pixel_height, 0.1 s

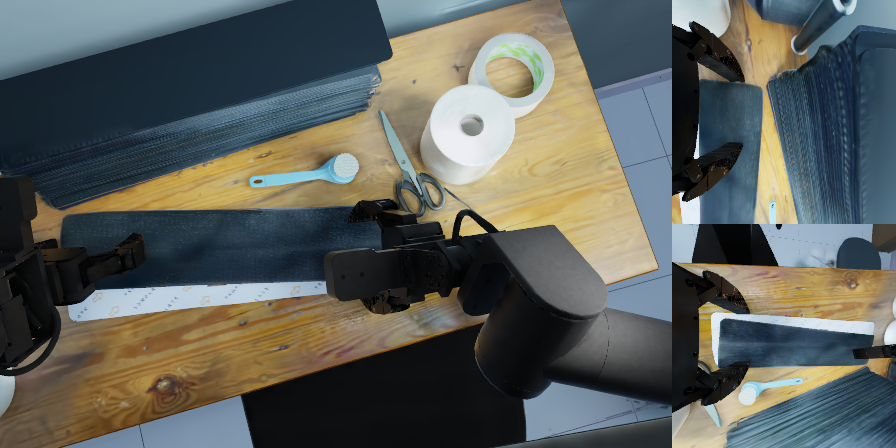R 32 860 97, -42 90 14, -11 -20 97, 86. L -314 871 115, 9 90 43, 99 -12 6, 105. Camera 875, 0 99 16, 100 0 0

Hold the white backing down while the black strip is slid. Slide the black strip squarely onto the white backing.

R361255014500500499499 L105247004500497500500
